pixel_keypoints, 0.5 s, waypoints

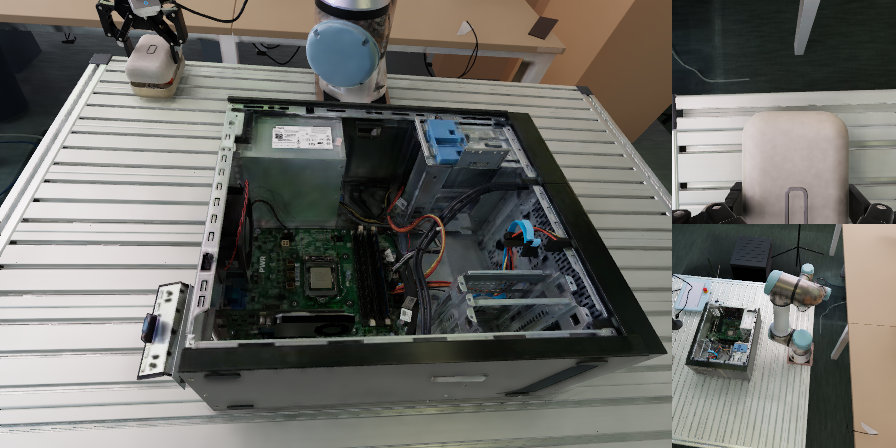R -366 -333 737, -11 59 80, 99 4 10, 82. Camera 483, 10 -59 -80

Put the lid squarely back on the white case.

R303169513299260512345265510
